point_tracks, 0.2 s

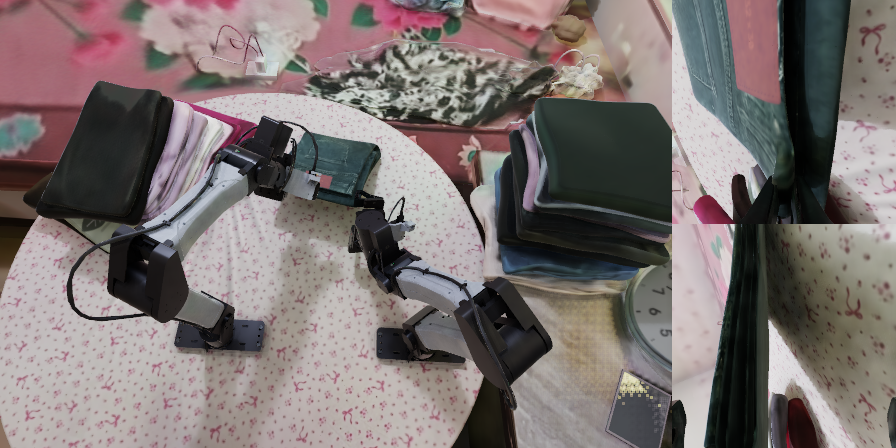R 54 -30 958, -21 -57 80, -9 82 56, 98. L -121 -108 929, 14 -4 99, -26 96 8, 9. Camera 944, 1 -47 -88
0: (372.5, 241.5, 0.862)
1: (361.5, 190.3, 0.924)
2: (355.6, 231.3, 0.991)
10: (268.5, 173.6, 0.810)
11: (282.9, 184.0, 0.930)
12: (285.9, 171.9, 0.928)

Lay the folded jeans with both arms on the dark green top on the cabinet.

0: (367.6, 229.8, 0.866)
1: (355.8, 177.4, 0.919)
2: (348.7, 217.8, 0.991)
10: (268.5, 173.6, 0.810)
11: (283.3, 182.1, 0.930)
12: (285.4, 173.8, 0.928)
